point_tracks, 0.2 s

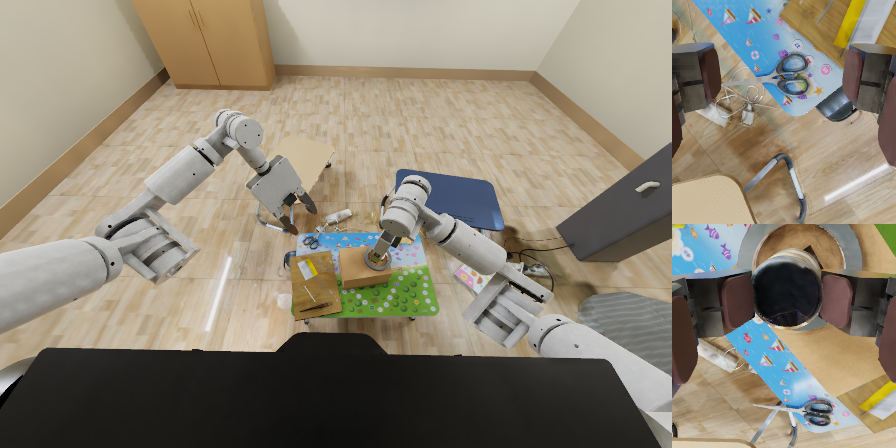R 176 109 922, -1 43 90, -57 74 -36, 41. L -131 -12 922, 32 53 79, -65 72 -23, 101. Base. Camera 965, 2 -59 -80
0: (385.9, 240.0, 0.814)
1: (383.3, 245.2, 0.933)
2: (375.8, 257.0, 0.911)
10: (289.5, 203.0, 0.828)
11: (293.2, 232.0, 0.908)
12: (313.7, 210.3, 0.936)
base: (0.000, 0.000, 0.000)

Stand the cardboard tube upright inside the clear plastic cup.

0: (385.2, 240.8, 0.813)
1: (382.6, 246.0, 0.932)
2: (375.2, 257.7, 0.910)
10: (289.5, 203.0, 0.828)
11: (293.3, 232.0, 0.908)
12: (313.8, 210.2, 0.936)
